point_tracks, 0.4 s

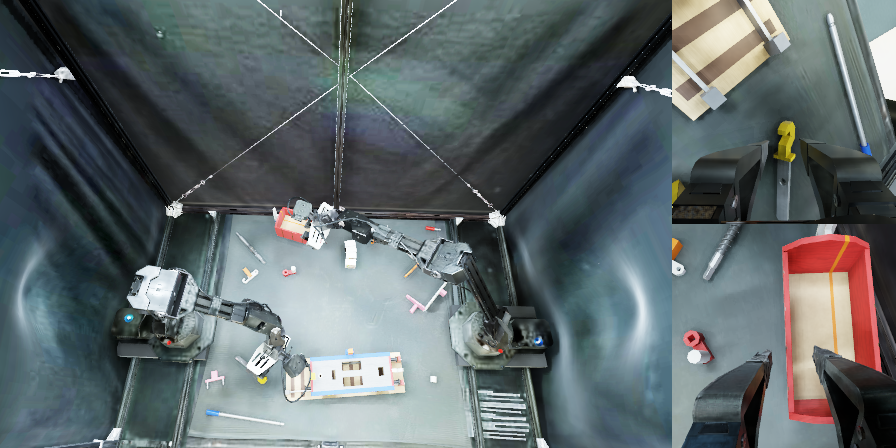R -104 26 1247, -61 18 77, 30 -85 44, 32. L -213 439 1115, -21 81 55, -48 40 -78, 27. Camera 1235, 2 -45 -89
0: (325.8, 225.5, 1.155)
1: (301.9, 238.7, 1.236)
2: (307.2, 225.4, 1.259)
10: (268.5, 346.3, 1.050)
11: (259.1, 377.6, 1.097)
12: (269.0, 366.3, 1.134)

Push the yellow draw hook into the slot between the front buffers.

0: (325.8, 225.5, 1.155)
1: (301.8, 238.8, 1.236)
2: (307.2, 225.3, 1.259)
10: (268.3, 349.7, 1.058)
11: (258.5, 380.5, 1.106)
12: (268.7, 369.1, 1.143)
